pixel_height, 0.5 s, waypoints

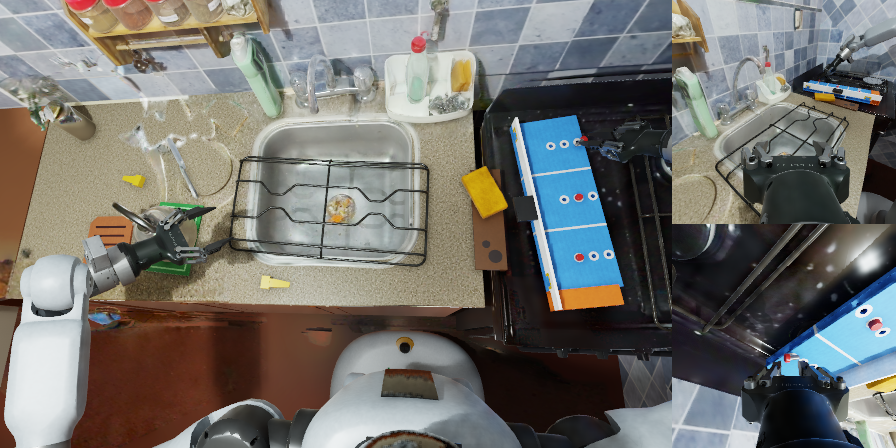R 435 924 436, -46 75 47, -71 1 -71, 27. L -356 759 227, 74 47 48, 55 0 -84, 76. Camera 1363, -15 95 27, 99 16 0

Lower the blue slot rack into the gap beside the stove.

R604140471500500500501 L221223604500500500501
